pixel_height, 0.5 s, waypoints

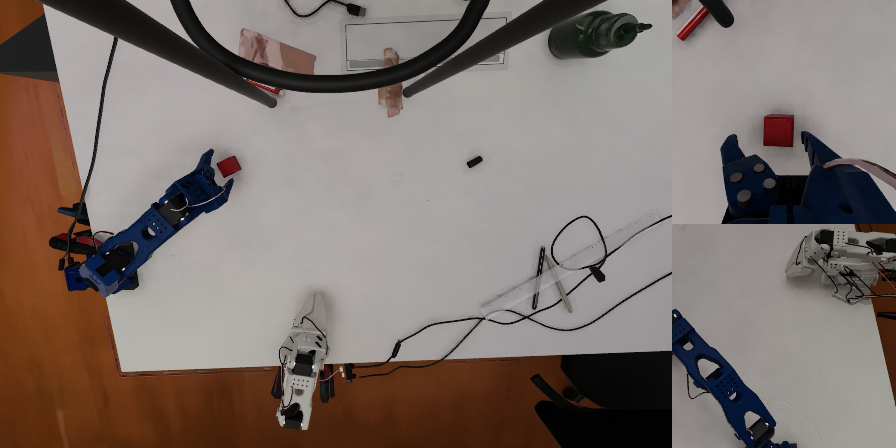R -207 710 -88, 25 95 20, 45 7 -89, 55. Camera 767, 0 97 -25, 100 0 0

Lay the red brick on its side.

R228171024496501505499
